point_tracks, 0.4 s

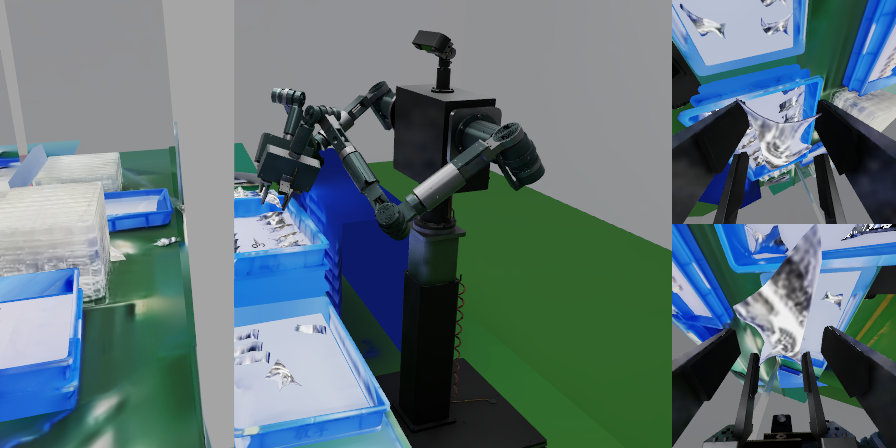R -178 -90 1819, -26 96 -9, 91 27 32, 70. L -172 -62 1775, -39 78 49, -91 -27 -31, 54. Camera 949, 0 -94 -34
0: (284.9, 152.5, 1.830)
1: (258.9, 187.9, 1.805)
2: (288.4, 197.0, 1.833)
10: (289.6, 166.5, 1.716)
11: (261.6, 198.1, 1.764)
12: (286.7, 205.5, 1.787)

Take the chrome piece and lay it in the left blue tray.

0: (286.1, 147.0, 1.832)
1: (260.2, 182.3, 1.806)
2: (289.6, 191.4, 1.834)
10: (289.6, 166.6, 1.716)
11: (268.6, 200.3, 1.770)
12: (279.9, 203.6, 1.780)
